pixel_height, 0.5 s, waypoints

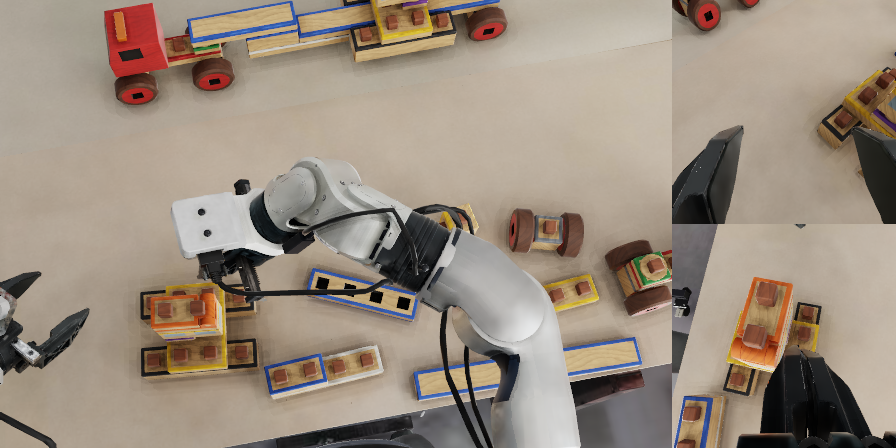R -128 778 209, -64 73 -24, -32 3 95, 0. L -285 809 190, 49 51 71, 82 0 -57, 62. Camera 929, 0 95 32, 100 0 0

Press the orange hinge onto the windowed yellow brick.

R213277123501498503500 L056298120500501500501
